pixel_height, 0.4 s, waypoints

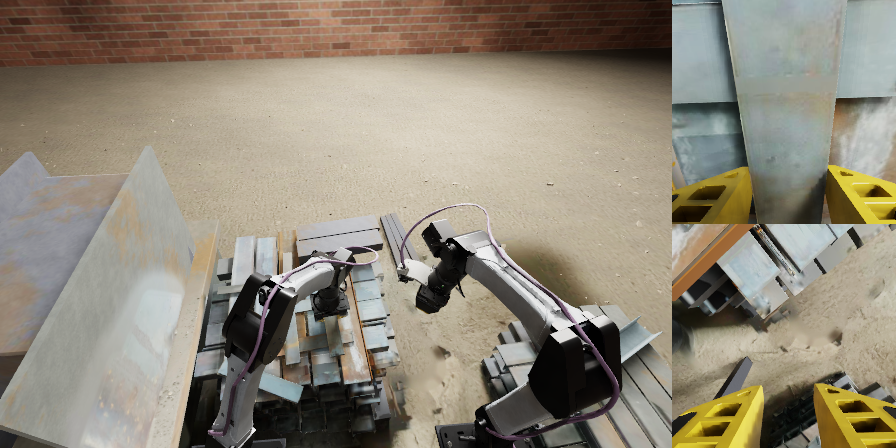R 220 694 409, -18 98 9, 47 1 88, 28. L -22 835 438, 1 100 0, 98 -1 19, 39. Camera 858, -1 71 70, 100 1 0

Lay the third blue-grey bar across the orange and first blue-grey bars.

R424300164500500500499 L330316023500500500520
